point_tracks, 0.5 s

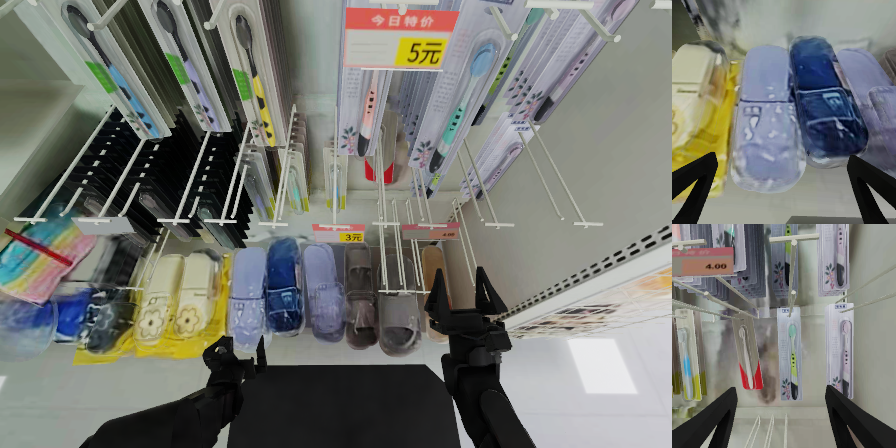R 212 86 510, -4 -99 14, 100 -4 5, 68. L -246 306 786, -1 -47 88, 100 -1 1, 99. Base. Camera 1056, 0 -50 -86
0: (467.7, 348.2, 0.493)
1: (435.0, 275.8, 0.508)
2: (485.2, 273.4, 0.512)
10: (228.6, 382.9, 0.680)
11: (265.3, 339.9, 0.786)
12: (219.8, 340.4, 0.785)
base: (0.000, 0.000, 0.000)

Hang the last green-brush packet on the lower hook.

0: (473.3, 349.9, 0.490)
1: (438.9, 277.3, 0.505)
2: (490.5, 274.3, 0.508)
10: (228.5, 382.9, 0.680)
11: (265.2, 339.8, 0.786)
12: (219.7, 340.4, 0.785)
